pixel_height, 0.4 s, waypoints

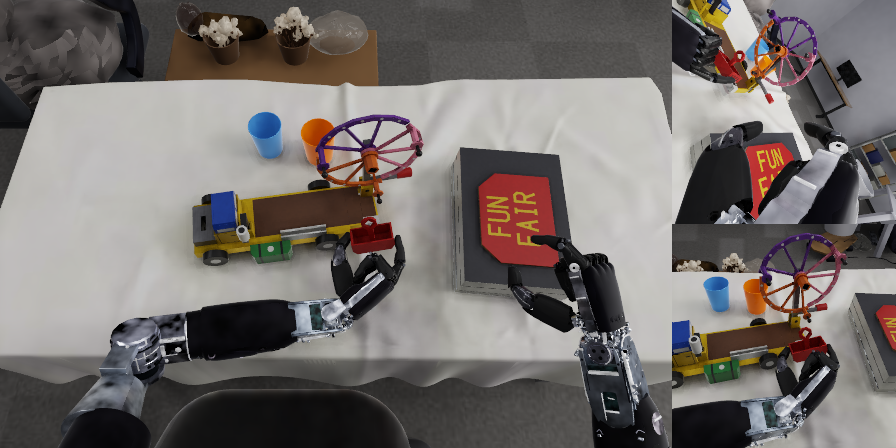R 257 571 214, -60 22 77, 37 -77 52, 44, tips 28 8 145, 17 73 142, 2 26 75, -14 30 76, -32 34 79. L 60 694 290, 15 2 99, 97 -20 -15, 73, tips -16 0 142, -7 95 137, 6 33 70, 22 35 69, 39 39 69. Camera 772, 0 91 42, 100 0 0

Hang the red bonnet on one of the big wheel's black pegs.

R527257201500500500506t500501500i500500500m500500500 L376233074503498509454t500500500
